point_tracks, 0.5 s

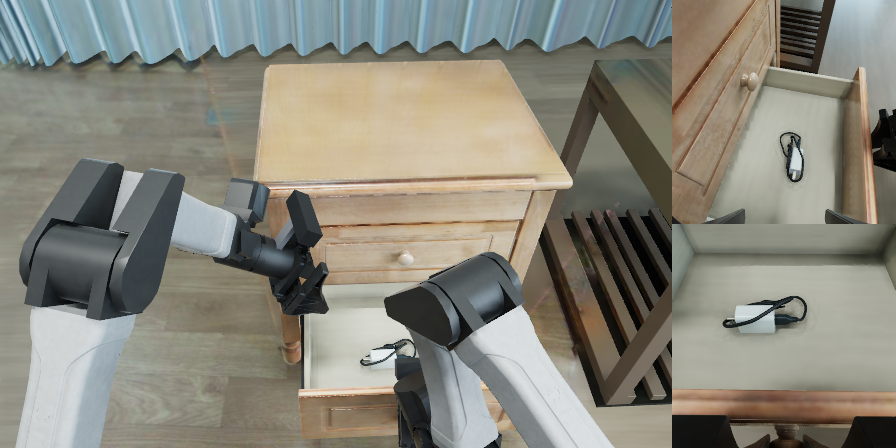R 133 336 893, -4 -3 100, 100 -4 3, 25. L -33 113 870, 79 29 55, 26 65 -71, 68. Camera 928, 0 -73 -69
0: (430.8, 458.3, 0.773)
1: (402.0, 425.2, 0.892)
2: (428.9, 423.8, 0.894)
10: (251.8, 275.9, 0.805)
11: (322.4, 313.9, 0.839)
12: (310.1, 273.6, 0.902)

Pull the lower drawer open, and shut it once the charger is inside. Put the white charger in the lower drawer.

0: (430.5, 457.0, 0.774)
1: (410.0, 423.1, 0.894)
2: (421.9, 422.7, 0.894)
10: (241.0, 278.8, 0.790)
11: (312.6, 319.7, 0.821)
12: (302.7, 278.4, 0.885)
